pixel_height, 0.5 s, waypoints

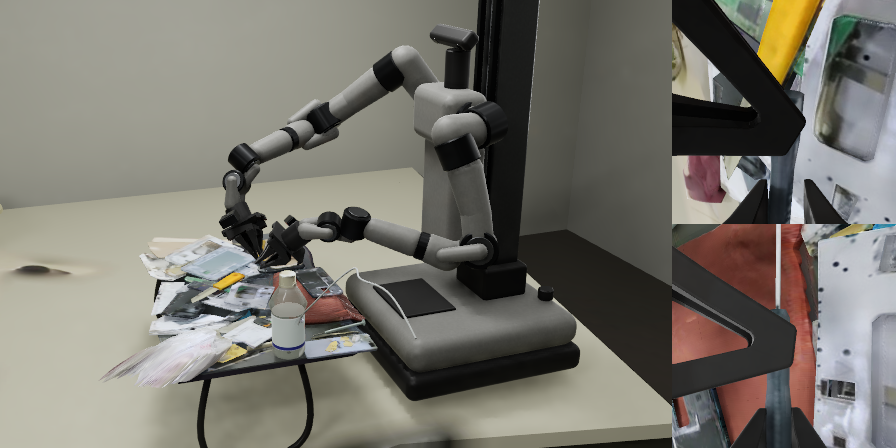R -186 723 1759, 44 75 -50, -86 50 0, 9. L -176 726 1725, -75 64 14, 65 75 5, 14. Camera 840, 0 34 94, 100 0 0

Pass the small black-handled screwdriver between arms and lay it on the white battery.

R258256117500500500491 L261262116499500500486
